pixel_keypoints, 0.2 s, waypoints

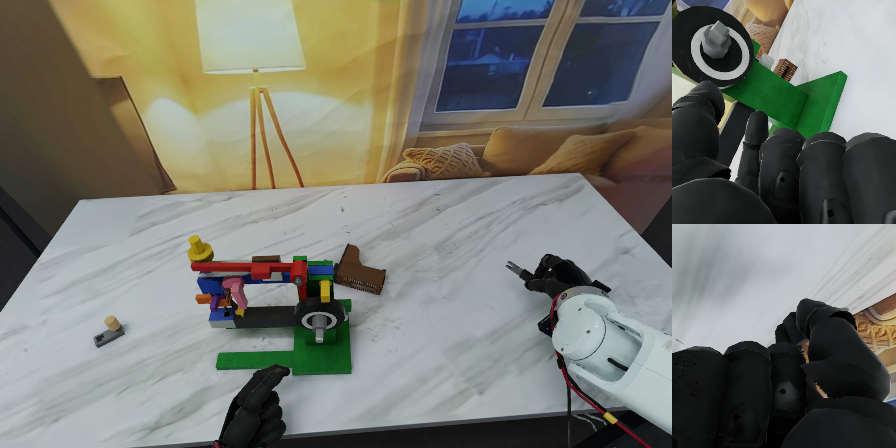R 406 112 750, -48 -11 87, -83 38 -41, 10, tips 21 -135 196, 28 -138 192, -1 -111 118, 8 -116 107, 22 -114 97. L -85 244 590, 50 -84 21, 10 30 95, 29, tips -14 137 198, -4 163 191, -10 125 107, -2 127 93, 8 125 80. Camera 704, -2 -72 -70

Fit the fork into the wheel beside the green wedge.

R749604491687579486681587490t499501501i500499501 L407829500451721504444726496t500500500i500500500l500500500
